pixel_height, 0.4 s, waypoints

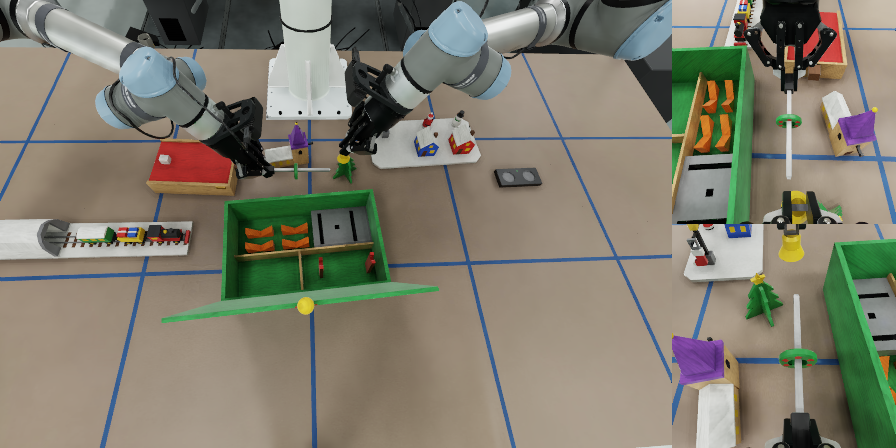R -138 606 417, 47 88 3, 5 0 -100, 17. L 48 532 434, -50 87 -3, -6 0 100, 16. Camera 707, 4 91 42, 100 -5 0

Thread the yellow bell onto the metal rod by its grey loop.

R267170101500500500484 L341158148500500500484
